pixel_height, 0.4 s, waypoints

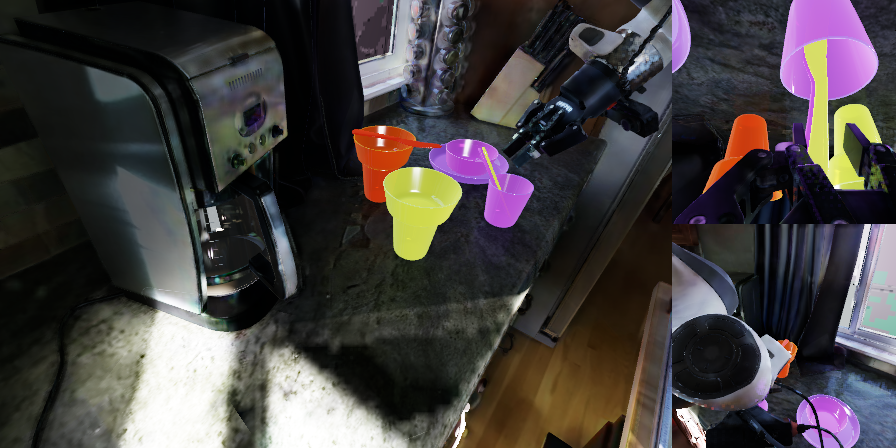R 320 282 580, -63 78 -4, 5 -1 -100, 34. Camera 422, 1 61 80, 100 -2 0

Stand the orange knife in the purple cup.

R509121198495510477501
